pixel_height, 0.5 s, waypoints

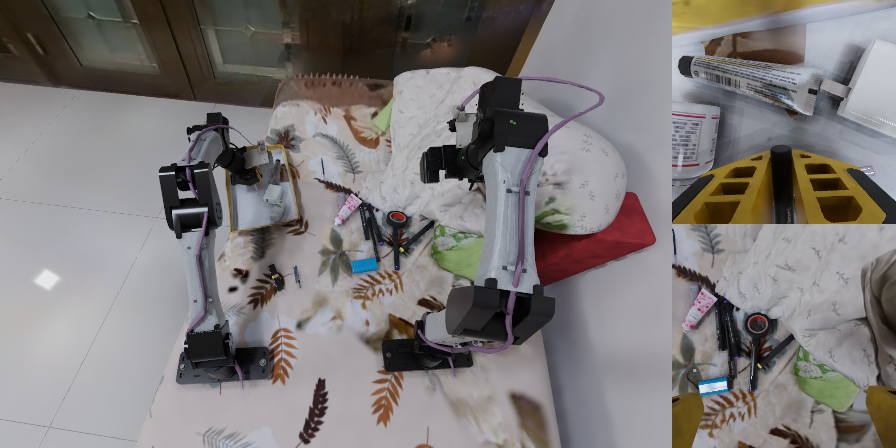R 241 550 476, -2 88 48, 100 0 4, 94. L -233 833 701, 44 87 24, 22 16 -96, 10. Camera 868, 0 84 54, 100 0 0

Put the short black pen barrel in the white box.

R454173317 L259179028497501499513
